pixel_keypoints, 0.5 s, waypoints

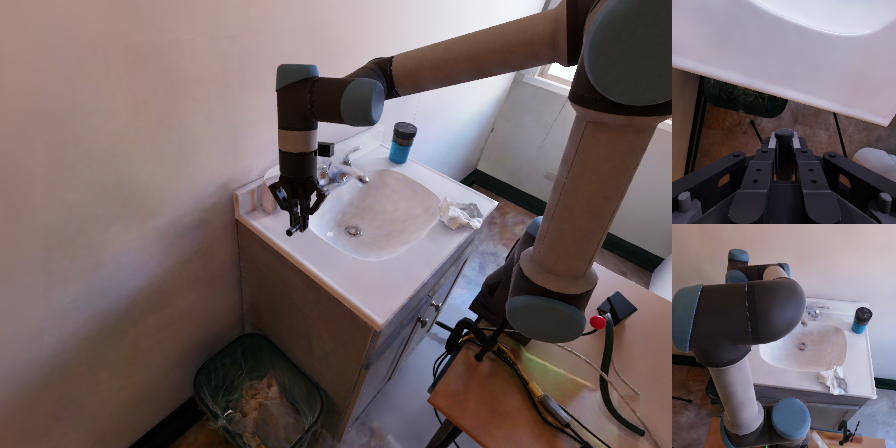R -77 -4 757, -3 91 41, 93 17 -32, 10. Camera 626, 12 -75 -65

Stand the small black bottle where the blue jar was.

R457450533475520540484515549
